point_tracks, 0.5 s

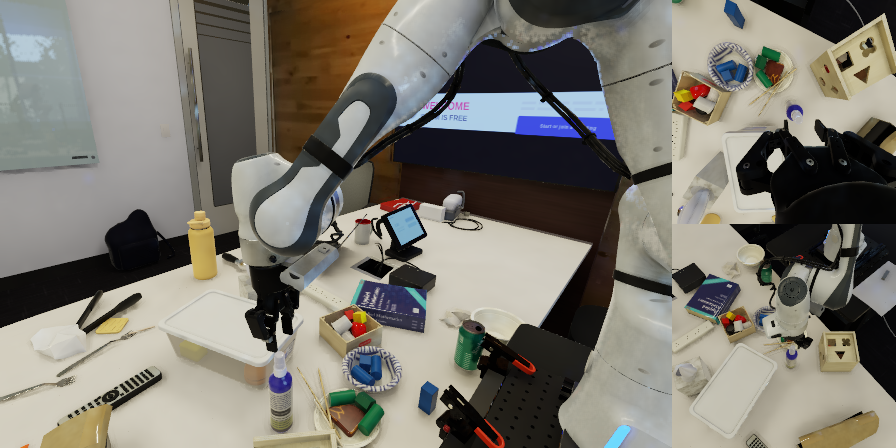R -107 219 629, 6 95 29, -42 29 -86, 52. Camera 642, 3 -94 -34
0: (272.8, 281.4, 0.595)
1: (290.3, 327.4, 0.661)
2: (269.1, 349.6, 0.598)

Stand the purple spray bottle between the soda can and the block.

0: (271.3, 302.2, 0.611)
1: (288.5, 345.1, 0.676)
2: (267.7, 368.4, 0.614)
